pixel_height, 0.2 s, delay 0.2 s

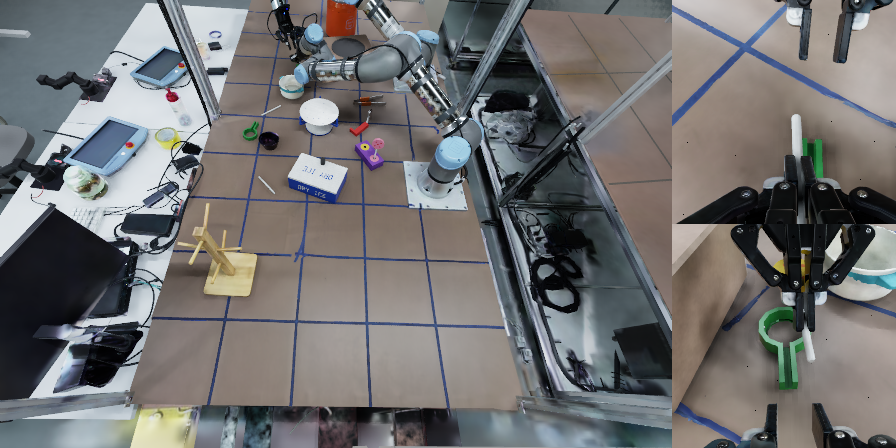R -191 937 1599, 34 70 -63, -88 0 -47, 27. L -154 948 1499, -32 76 57, 84 -5 54, 7. Camera 1014, 5 88 47, 100 -5 0

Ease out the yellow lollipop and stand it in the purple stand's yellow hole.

R292047078500500500499 L303070115478472458493
